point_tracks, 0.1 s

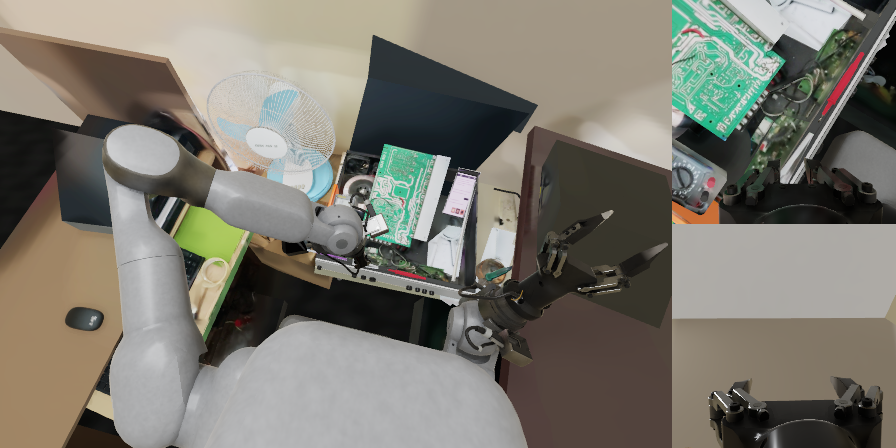R 382 9 435, 42 -63 -65, 88 46 12, 88. L 78 94 939, 25 29 92, 34 87 -36, 26. Camera 1028, 0 -37 -93
0: (555.4, 280.1, 0.513)
1: (601.4, 211.5, 0.428)
2: (666.5, 250.1, 0.441)
10: (355.6, 248.5, 0.828)
11: (367.2, 265.7, 0.931)
12: (361.1, 250.7, 0.948)

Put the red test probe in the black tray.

0: (555.4, 280.2, 0.513)
1: (601.3, 211.5, 0.428)
2: (666.4, 250.1, 0.441)
10: (364.0, 248.4, 0.826)
11: (373.5, 266.8, 0.928)
12: (369.9, 250.8, 0.945)
